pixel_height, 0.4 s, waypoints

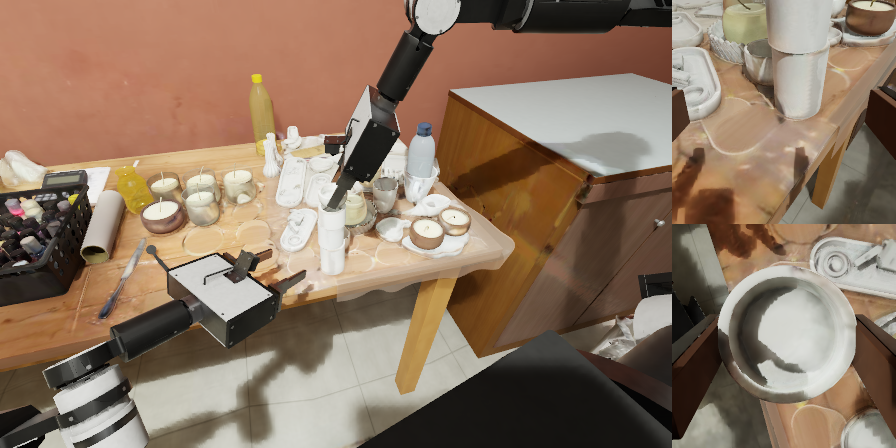R 0 315 460, -41 91 2, 4 0 100, 50. L -91 413 378, 58 31 75, 79 0 -61, 74. Base. Head -27 40. Camera 505, 0 65 76, 100 0 0

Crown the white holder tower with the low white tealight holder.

R335197180500501500457 L282266092501500500499 E501500
